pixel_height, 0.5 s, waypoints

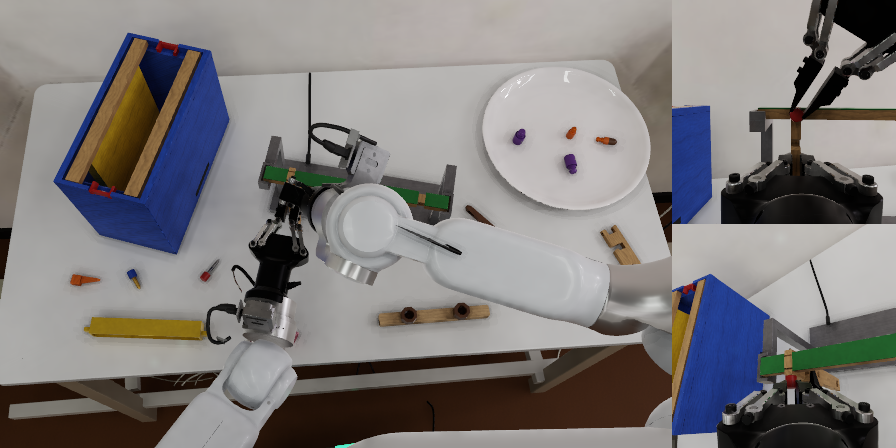R -70 863 434, -37 76 53, 84 51 -15, 12. L -69 919 461, 18 0 98, 98 -1 -18, 10. Camera 1081, 0 91 40, 100 0 0

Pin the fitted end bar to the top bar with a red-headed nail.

R289192218500500500513 L293193163500500500512
